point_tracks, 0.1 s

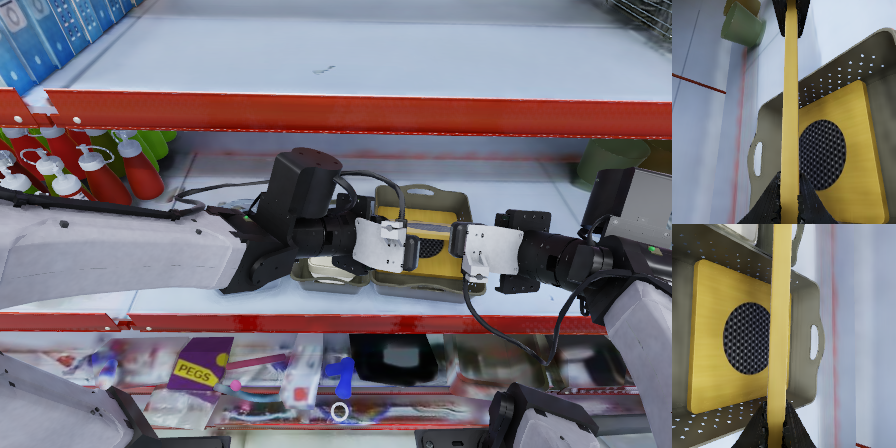R 197 22 513, -40 -15 90, 8 -99 -13, 7. L 87 11 522, 81 -1 59, -8 99 13, 7. Camera 548, 2 -68 -73
0: (553.0, 259.0, 0.404)
1: (472.2, 248.2, 0.514)
2: (474.7, 229.8, 0.511)
10: (328.2, 233.7, 0.452)
11: (394.8, 240.8, 0.524)
12: (396.7, 222.7, 0.520)

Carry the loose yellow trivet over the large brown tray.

0: (553.9, 253.7, 0.413)
1: (474.8, 236.4, 0.522)
2: (476.9, 223.1, 0.518)
10: (334.5, 228.2, 0.461)
11: (400.0, 231.2, 0.531)
12: (401.7, 218.0, 0.528)
